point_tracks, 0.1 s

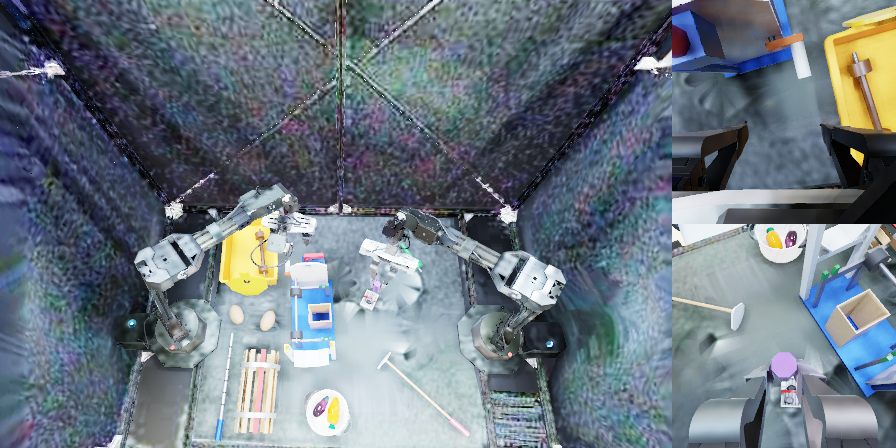R 112 167 1053, -25 85 47, -90 -38 21, 16. L -122 50 1164, 5 59 80, -97 -14 17, 64. Camera 1236, -1 -45 -89
0: (391.1, 249.4, 0.997)
1: (383.4, 288.3, 1.049)
2: (371.2, 282.9, 1.056)
10: (289.3, 216.4, 1.067)
11: (281.9, 238.6, 1.171)
12: (308.7, 242.9, 1.157)

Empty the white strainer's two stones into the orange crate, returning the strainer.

0: (399.9, 242.5, 0.997)
1: (389.9, 281.0, 1.050)
2: (383.0, 278.1, 1.054)
10: (298.6, 217.3, 1.053)
11: (290.9, 236.9, 1.161)
12: (317.6, 243.2, 1.144)
